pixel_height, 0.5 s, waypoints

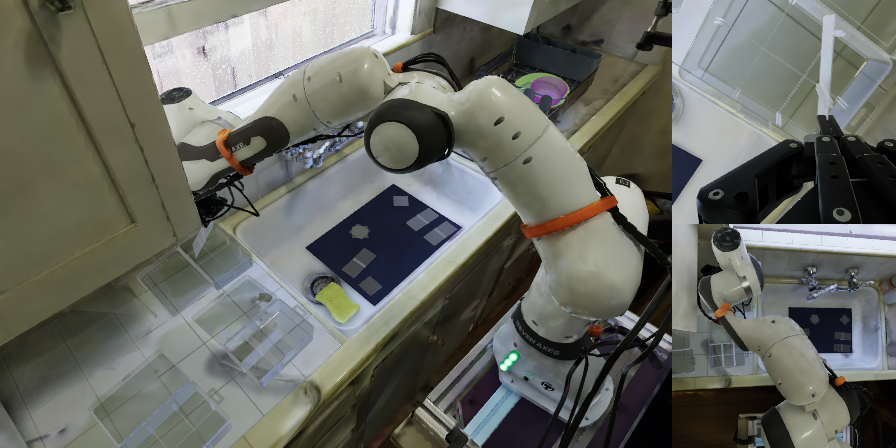R -319 757 727, -5 100 1, -98 -5 18, 1. Camera 868, 0 73 69, 100 0 0

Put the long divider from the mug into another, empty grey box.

R209228087500503498499
